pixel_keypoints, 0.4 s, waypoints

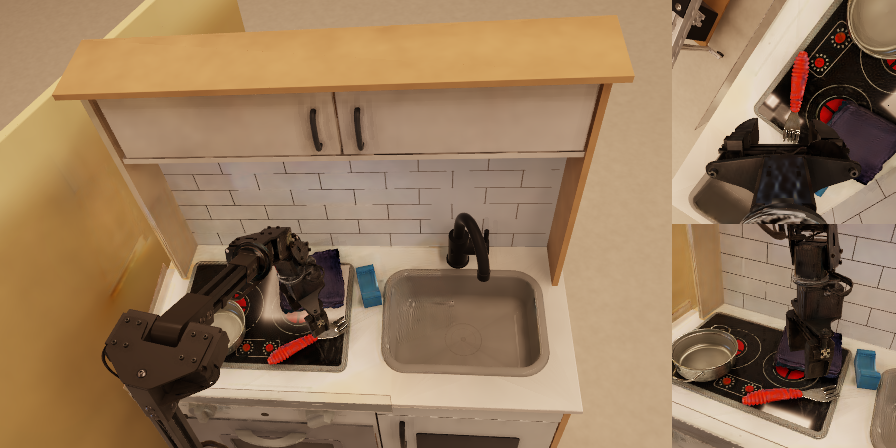R -40 131 928, 22 69 69, -52 -52 68, 55. Camera 884, -12 -62 -78

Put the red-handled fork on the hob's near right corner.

done
